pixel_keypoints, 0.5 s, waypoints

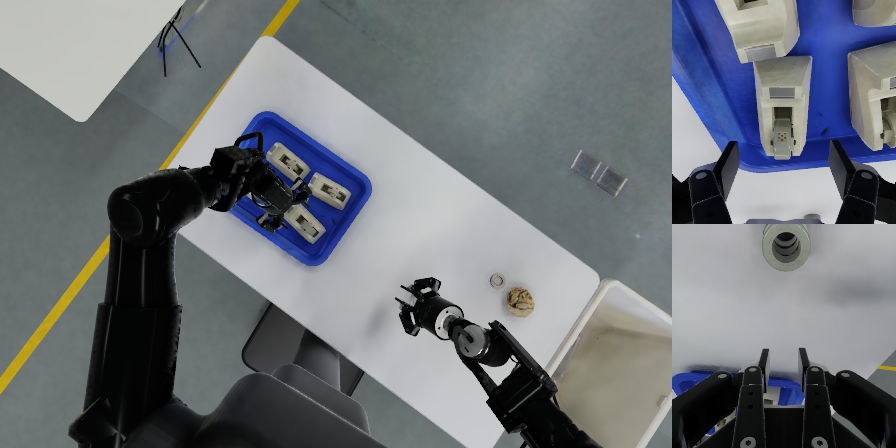R 162 170 870, -38 -16 91, -44 90 -3, 29. L -101 -23 905, 24 28 93, 71 -71 3, 71. Camera 1003, 0 -3 -100

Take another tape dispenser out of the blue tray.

R598634500572590500562621500 L454442514485435509462483519
